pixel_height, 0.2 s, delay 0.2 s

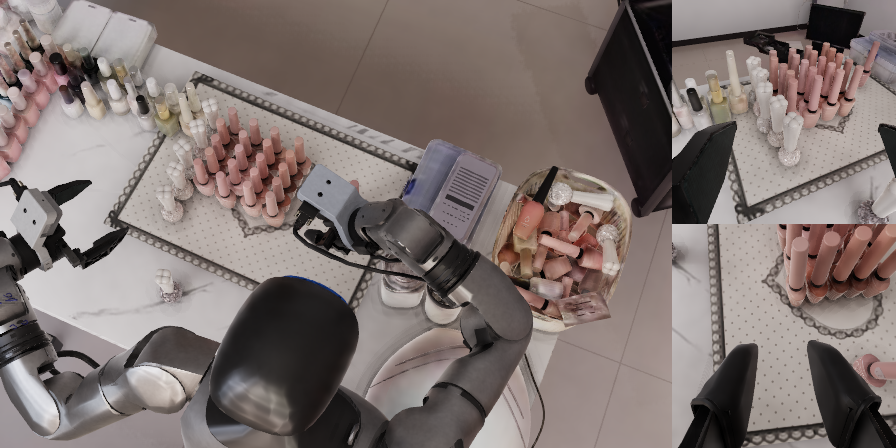R -27 1201 472, -59 75 30, 52 6 85, 29. L -300 1160 479, 75 23 62, 64 -4 -77, 82. Camera 1320, 0 93 37, 100 0 0

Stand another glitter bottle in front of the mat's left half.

R398214119502535487499 L102209160
